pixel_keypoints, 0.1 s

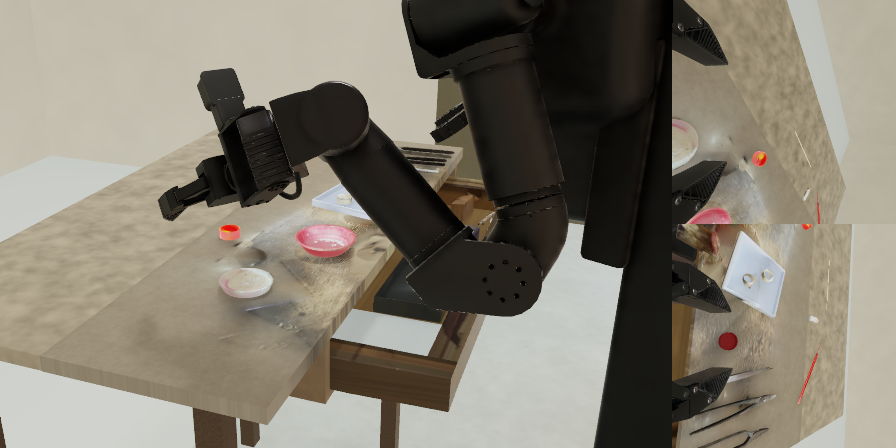R 207 -188 1573, -74 51 44, 25 -40 88, 66. L -194 -24 1122, -44 27 86, 84 -22 50, 103. Camera 542, 1 -92 -38

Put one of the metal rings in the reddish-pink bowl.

R637311499592378499592360490
